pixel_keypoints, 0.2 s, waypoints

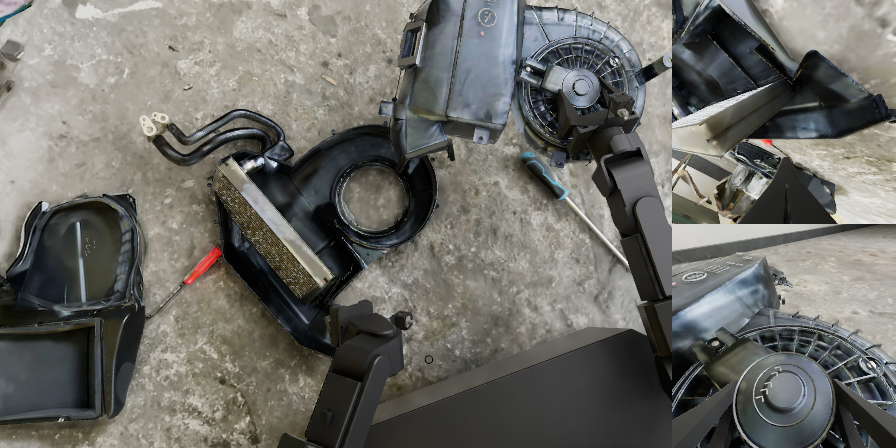R 398 -218 1233, -27 -87 40, 96 -27 7, 67. L -8 165 1320, -49 -18 85, 8 97 25, 0. Camera 1465, 0 -12 -99

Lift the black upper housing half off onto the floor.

R792391509752303513779296509 L532671491498643492496628491
